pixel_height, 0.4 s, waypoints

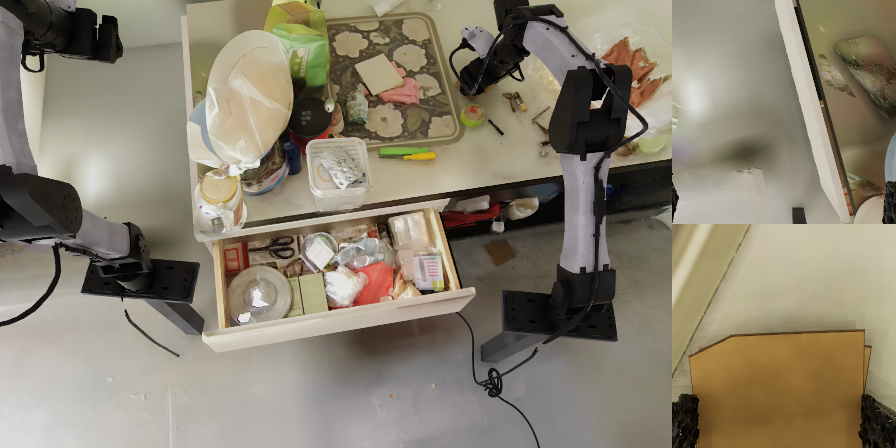R 343 888 764, -17 96 24, 81 0 59, 74. L -380 593 574, 3 87 50, 100 2 -9, 94. Camera 1340, 2 91 41, 100 -2 0

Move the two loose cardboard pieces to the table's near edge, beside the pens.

R484069512499500499494 L088047746
